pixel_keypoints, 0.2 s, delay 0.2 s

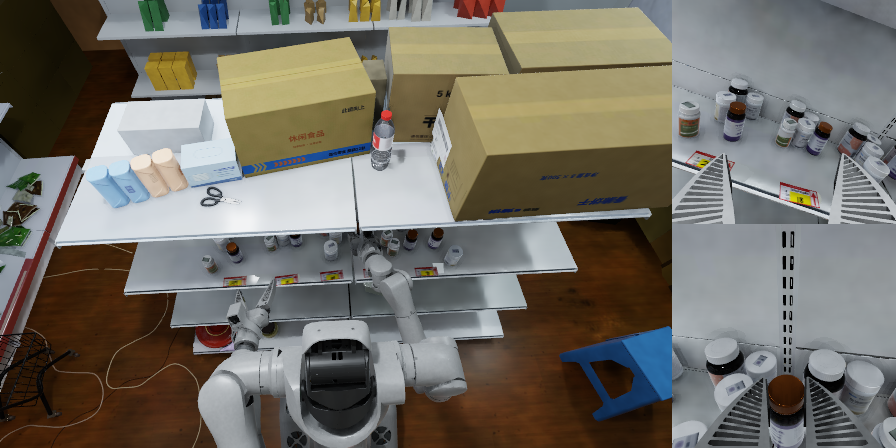R 77 13 1399, -19 -43 88, 97 -19 12, 40. L -269 215 1220, -5 -58 82, 93 -32 -17, 119. Camera 1304, -1 -55 -84

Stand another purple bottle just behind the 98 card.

R528530495514509496526506495
